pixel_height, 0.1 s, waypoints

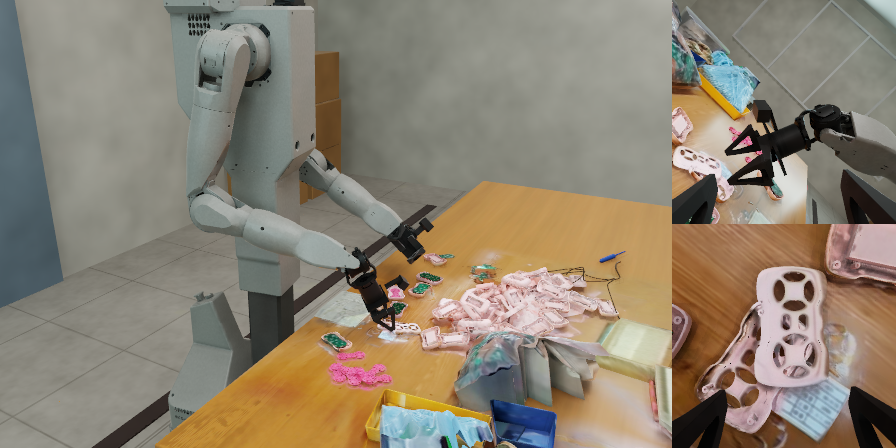R 149 846 1503, 46 88 7, 16 0 -99, 75. L 222 714 1738, -11 -21 -97, -67 -70 23, 75. Base. Camera 885, 0 34 94, 100 0 0

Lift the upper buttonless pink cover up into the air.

R390326026500500501499 L406248171500500500499 B500500500
